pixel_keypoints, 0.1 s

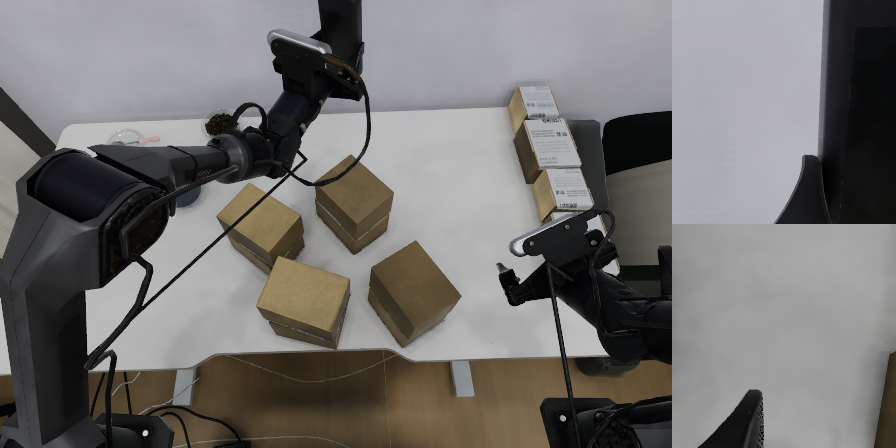R 301 46 623, -2 -26 96, 88 -46 -10, 99. L 6 -276 637, 46 -82 35, 89 39 -25, 62. Camera 770, -3 -48 -88

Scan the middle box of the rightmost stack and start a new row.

R728609474640590471713528487 L466316500522243503486224497
